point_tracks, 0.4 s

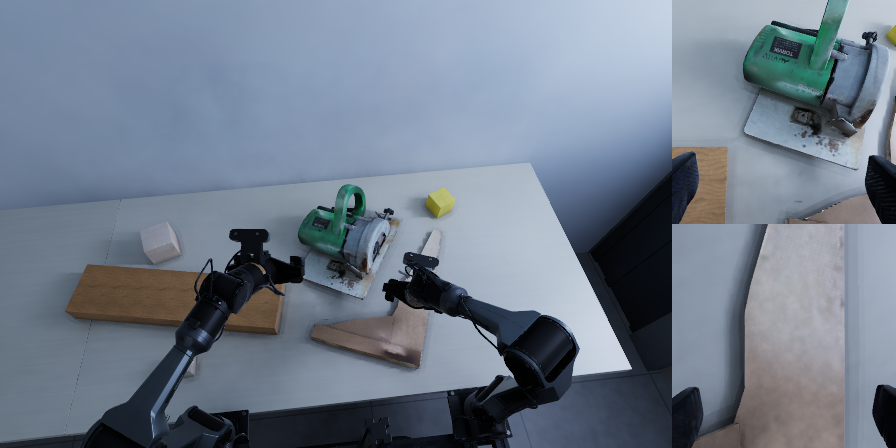R 201 189 1031, 10 28 95, 96 22 -17, 98. L -124 83 879, 28 -14 95, 96 -1 -29, 99. Camera 1053, -2 -55 -83
0: (418.9, 292.1, 0.916)
1: (391.6, 291.9, 1.040)
2: (437.5, 303.6, 1.021)
10: (253.0, 276.5, 0.765)
11: (304.8, 262.6, 0.862)
12: (254.7, 261.7, 0.896)

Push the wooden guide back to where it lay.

0: (418.9, 292.1, 0.916)
1: (391.4, 291.8, 1.041)
2: (437.8, 303.7, 1.021)
10: (252.3, 277.0, 0.763)
11: (304.7, 262.5, 0.859)
12: (254.5, 261.8, 0.894)
